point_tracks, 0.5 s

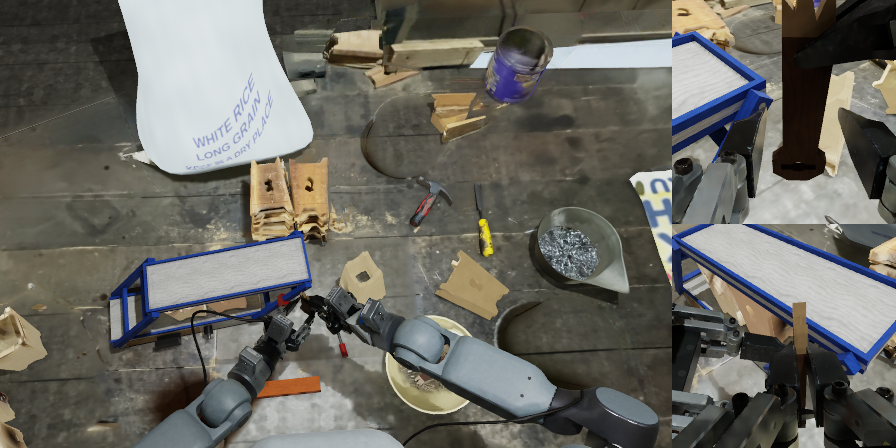R -65 168 1235, -74 -20 64, 53 -76 38, 7. L -67 186 1276, 50 -57 65, 85 47 -25, 44. Camera 1494, 1 -43 -90
0: (347.8, 315.8, 1.158)
1: (303.6, 304.3, 1.230)
2: (310.2, 294.5, 1.240)
10: (277.3, 341.8, 1.198)
11: (318.8, 311.8, 1.268)
12: (295.4, 297.9, 1.284)

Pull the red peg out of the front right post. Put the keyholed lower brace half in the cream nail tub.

0: (352.6, 315.7, 1.157)
1: (309.1, 304.5, 1.231)
2: (314.5, 296.2, 1.240)
10: (257.1, 363.2, 1.166)
11: (300.9, 330.3, 1.237)
12: (272.9, 315.0, 1.254)
